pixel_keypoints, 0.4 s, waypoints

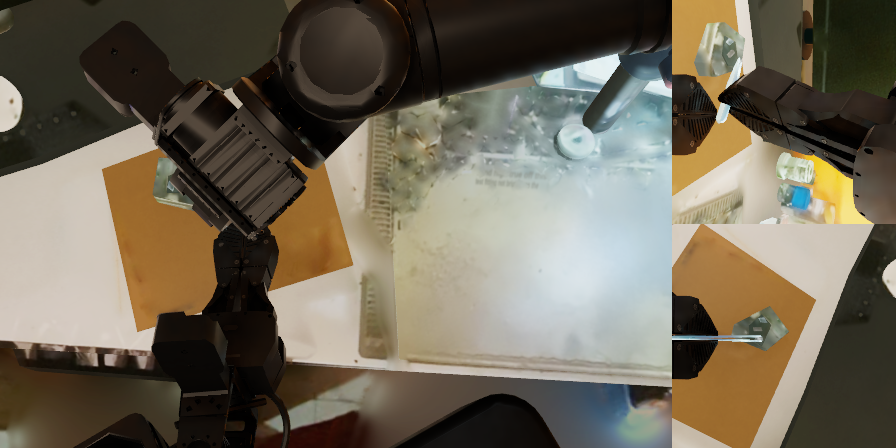R -107 -24 719, -19 12 98, 68 -70 22, 4. L -87 -1 748, 1 -79 61, 99 -7 -10, 0. Camera 750, 0 -30 -95

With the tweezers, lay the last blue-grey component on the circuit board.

R397433507382476506397455505 L404655500
